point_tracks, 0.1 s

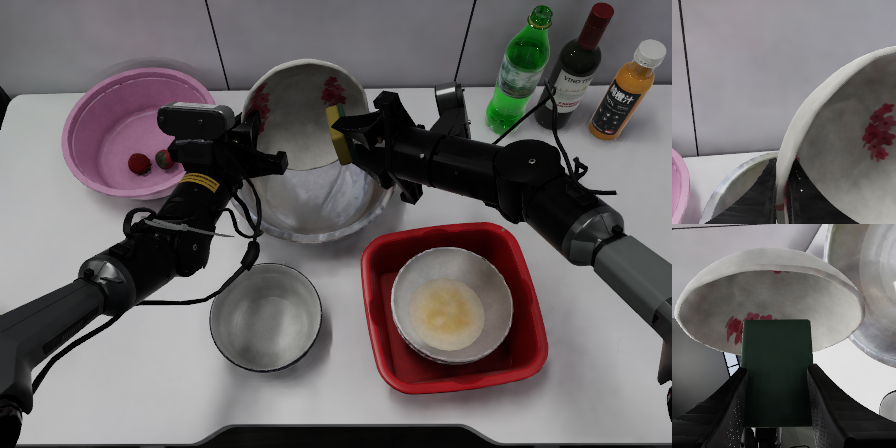R 18 -100 699, -76 -28 59, 28 68 68, 34. L -108 -129 747, 28 -70 66, 96 14 -26, 4. Camera 846, -2 -45 -89
0: (439.4, 160.2, 0.629)
1: (344.7, 119.7, 0.681)
2: (356.8, 155.8, 0.718)
10: (209.2, 183.5, 0.668)
11: (258.6, 121.7, 0.743)
12: (240.7, 119.9, 0.750)

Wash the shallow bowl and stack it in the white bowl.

0: (438.3, 157.9, 0.625)
1: (346.7, 128.6, 0.687)
2: (351.2, 141.8, 0.701)
10: (210.8, 184.1, 0.667)
11: (259.7, 123.0, 0.744)
12: (245.0, 121.2, 0.749)
